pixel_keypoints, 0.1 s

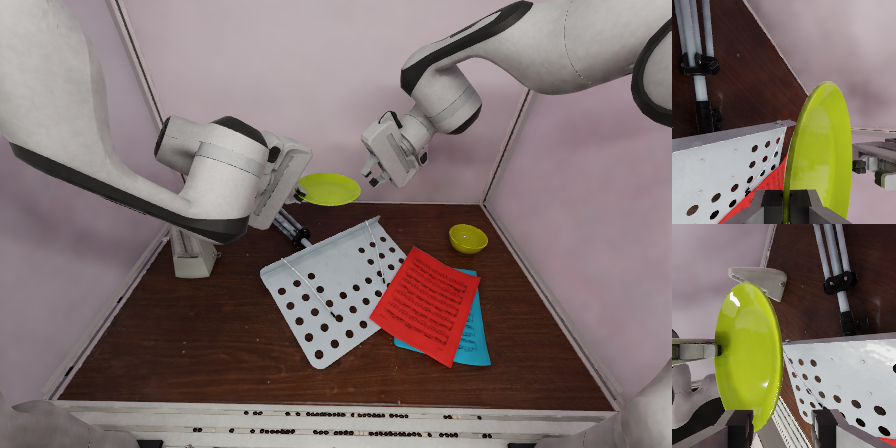R 83 -113 686, -69 73 6, 51 42 75, 33. L -82 -64 638, 64 24 73, 54 -81 -21, 4. Camera 652, 1 -77 -64

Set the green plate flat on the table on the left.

R571370513534417506544437514 L414417512459447518455456514
